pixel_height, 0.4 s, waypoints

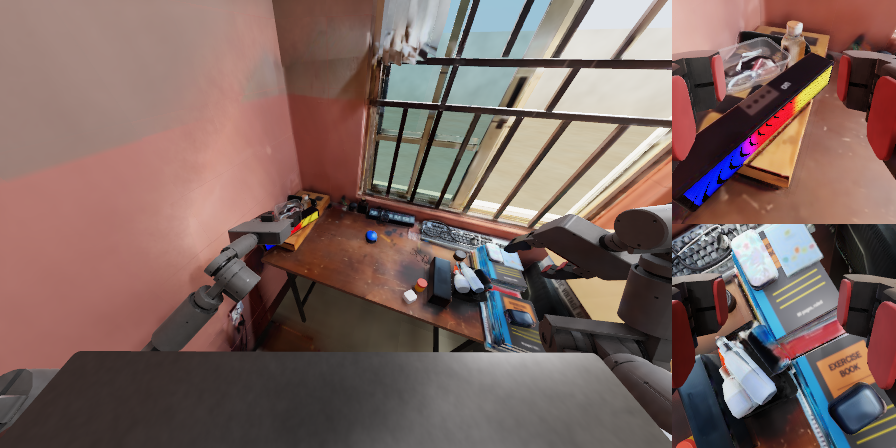R 697 556 412, 29 84 46, 65 18 -74, 106. L -236 560 662, 9 43 90, 100 -1 -10, 106. Base. Head 0 43. Camera 795, 0 68 73, 100 0 0

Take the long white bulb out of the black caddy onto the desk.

R522258232495480495499 L285215235500500500500 E500500
